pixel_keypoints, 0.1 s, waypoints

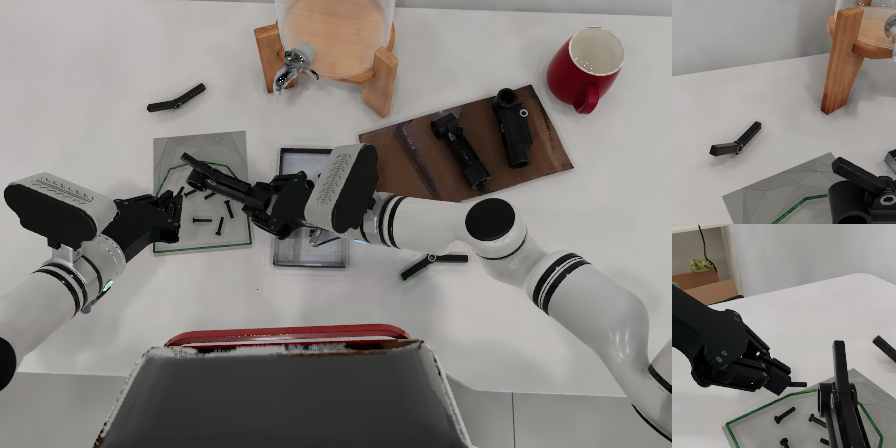R -100 -31 780, -79 -13 60, 41 -84 35, 30. L -212 -30 764, 31 -45 84, 92 35 -15, 7. Camera 796, 0 -29 -96

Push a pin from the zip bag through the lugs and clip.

R495481501421474507428455494 L276518488344458490329450489
